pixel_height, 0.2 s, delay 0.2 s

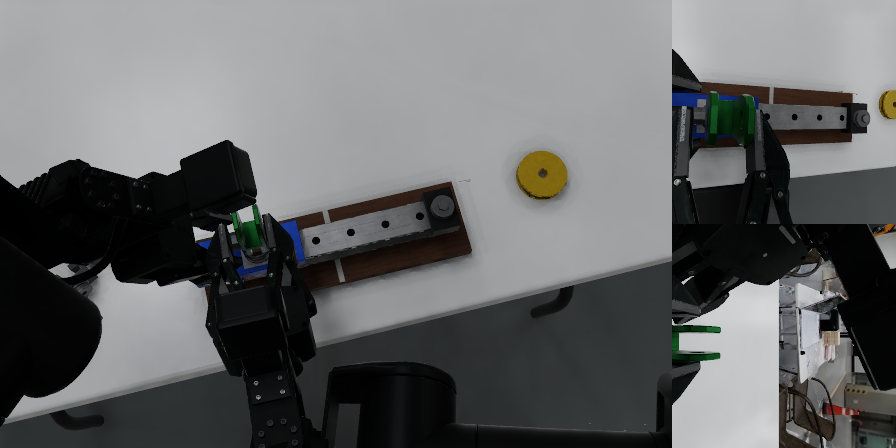R -81 668 179, -21 33 92, 97 -1 22, 36. L -113 699 183, 47 88 11, 24 -1 -97, 38. Camera 825, 0 96 28, 100 0 0

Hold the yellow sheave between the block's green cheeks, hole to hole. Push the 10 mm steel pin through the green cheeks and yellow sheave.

R309252172480492490501 L180238156495471500499
